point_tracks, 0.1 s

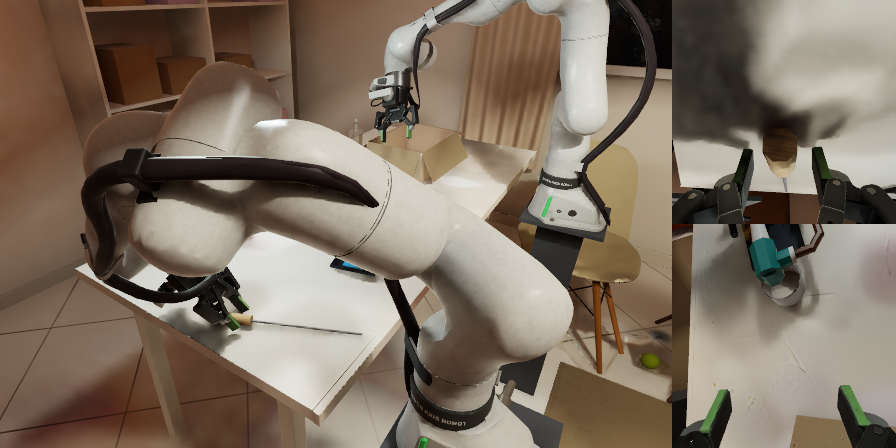R 198 -277 1421, -3 100 -6, -80 1 60, 86. L -212 201 932, 57 76 31, 14 -46 88, 49. Camera 642, -1 -88 -48
0: (396.5, 105.0, 1.428)
1: (410.2, 138.3, 1.389)
2: (382.0, 142.5, 1.452)
10: (201.6, 276.7, 0.895)
11: (243.8, 306.2, 0.963)
12: (233.1, 327.0, 0.902)

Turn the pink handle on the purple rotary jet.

0: (396.6, 105.0, 1.428)
1: (410.2, 138.3, 1.389)
2: (382.0, 142.5, 1.452)
10: (204.0, 277.5, 0.893)
11: (245.4, 307.0, 0.963)
12: (235.1, 328.2, 0.901)
